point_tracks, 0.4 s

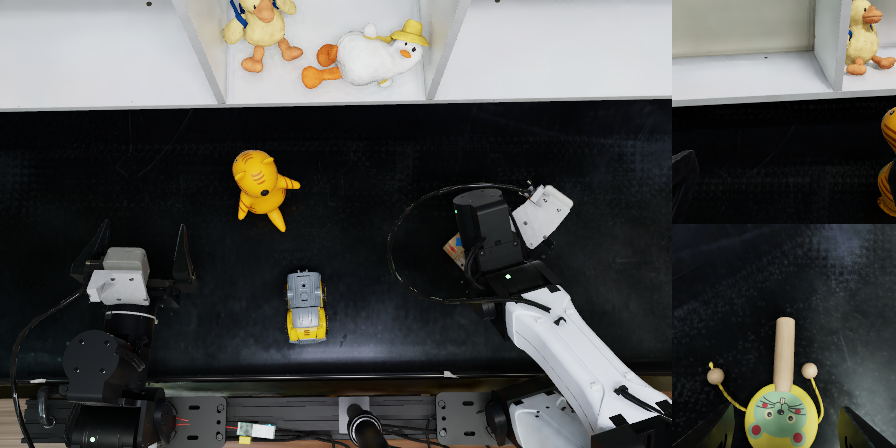R 267 -1 862, 46 -36 81, 77 62 -17, 48. L -243 10 753, 4 -94 33, 100 6 5, 92. Camera 899, 1 -25 -97
0: (500.4, 256.7, 0.764)
1: (500.8, 209.0, 0.868)
2: (539.6, 238.1, 0.856)
10: (129.2, 326.8, 0.713)
11: (188.7, 234.9, 0.756)
12: (99.2, 229.5, 0.750)

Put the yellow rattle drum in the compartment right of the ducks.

0: (500.8, 252.9, 0.762)
1: (503.4, 204.2, 0.863)
2: (541.2, 233.7, 0.852)
